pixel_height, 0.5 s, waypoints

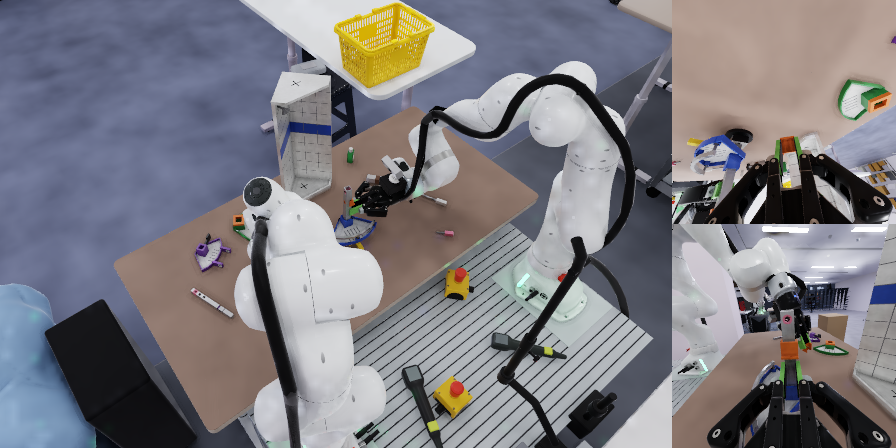R 43 1054 908, -89 0 -46, -46 -2 89, 18. L -123 1082 874, 14 88 46, -95 -1 32, 24. Camera 1171, 0 78 63, 100 0 0

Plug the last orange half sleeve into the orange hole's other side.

R352208117500500500482 L315209162498554501476
